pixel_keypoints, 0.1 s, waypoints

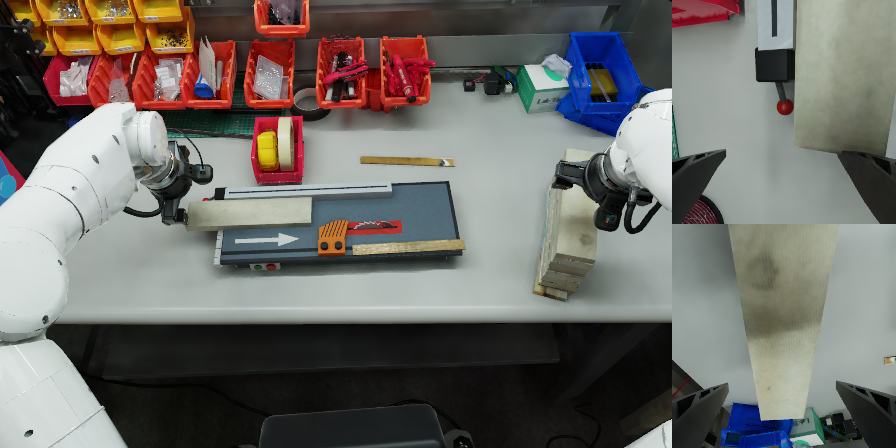R 425 -59 870, 17 15 97, -95 -22 20, 80. L -298 -56 1015, 0 23 97, 4 97 -23, 81. Camera 874, -4 -57 -82

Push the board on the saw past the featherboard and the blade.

R777420499786457499720438500 L353428498368496497370422498
